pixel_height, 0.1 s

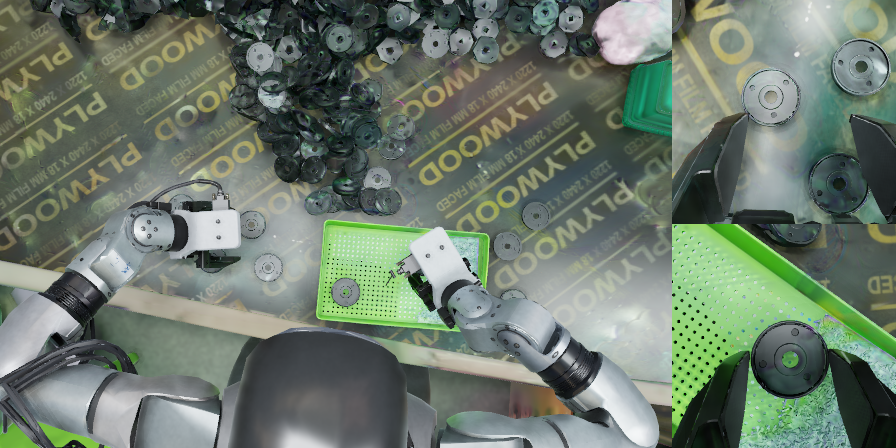R 142 816 28, -24 87 43, 87 -1 50, 43. L -137 839 67, 58 82 2, 4 0 -100, 59. Camera 878, 2 99 10, 100 -2 0

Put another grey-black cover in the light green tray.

R411264062499494500485 L221229039500495499501
